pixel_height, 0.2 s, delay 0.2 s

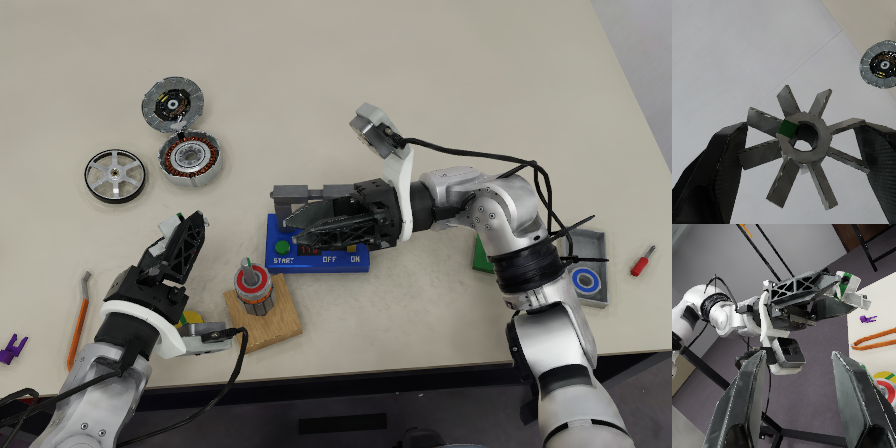R -34 446 250, -96 -8 -27, -26 60 76, 41. L -155 467 259, 22 12 97, -65 76 6, 61. Camera 687, 0 87 50, 100 0 0

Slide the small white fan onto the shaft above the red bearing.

R300229241500500500501 L213231234503523570459
